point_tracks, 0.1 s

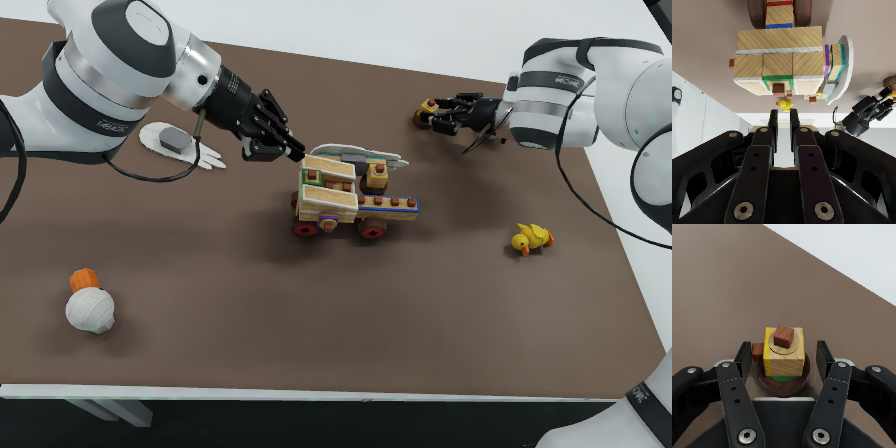R 217 -260 1004, -75 -25 62, 61 -62 49, 59. L -63 -114 686, 68 42 60, 4 -84 55, 14. Camera 714, 16 -52 -84
0: (480.6, 115.5, 0.929)
1: (421.9, 119.2, 0.984)
2: (439.4, 102.0, 1.023)
10: (232.7, 105.9, 0.614)
11: (296.7, 142.9, 0.695)
12: (294.7, 159.0, 0.677)

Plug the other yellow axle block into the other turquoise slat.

0: (501.4, 101.3, 0.873)
1: (438.2, 108.0, 0.931)
2: (456.4, 93.4, 0.973)
10: (178.3, 98.2, 0.620)
11: (243.7, 132.5, 0.714)
12: (242.0, 154.1, 0.688)
